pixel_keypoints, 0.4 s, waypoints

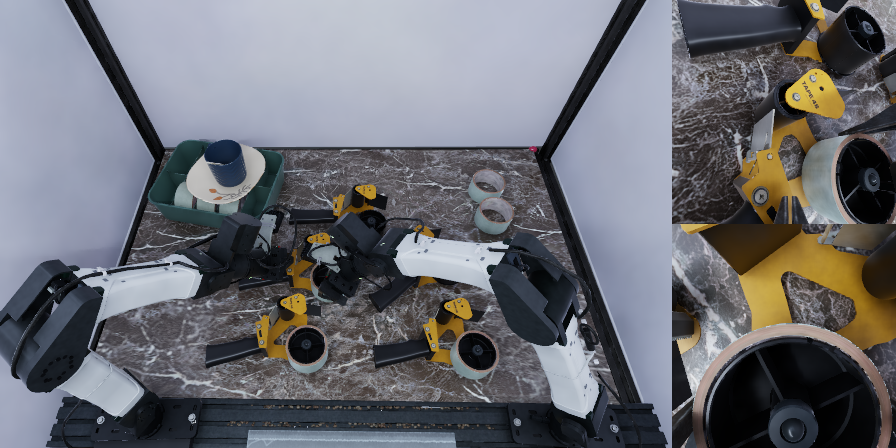R -13 125 908, -48 35 80, 38 -75 55, 85. L -105 81 892, 56 2 83, 82 6 -56, 2. Camera 860, -2 -57 -82

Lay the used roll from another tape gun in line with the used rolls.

R524543453486592462502543454 L414563505455561507448559506
